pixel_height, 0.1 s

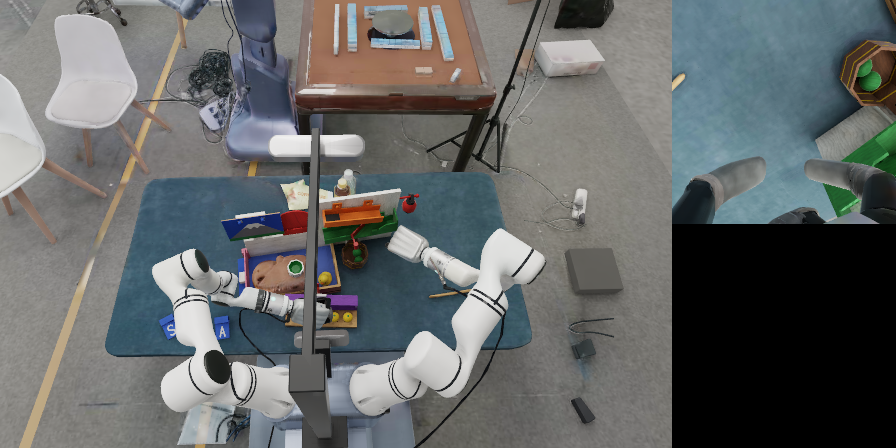R 201 1078 557, 3 97 25, -86 -11 50, 26, tips 2 97 122, -13 120 150, -15 79 83, -30 81 74, -49 81 77. L -51 1184 427, 21 86 46, 87 5 -50, 41, tips 6 89 127, 26 126 147, 27 71 84, 38 80 72, 51 86 60. Camera 1290, 0 85 52, 100 0 0

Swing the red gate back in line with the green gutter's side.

R402253211500500500501t500500500i500500500r500500500l500500500 L320309092499506498501t500501499m500500500r500500500
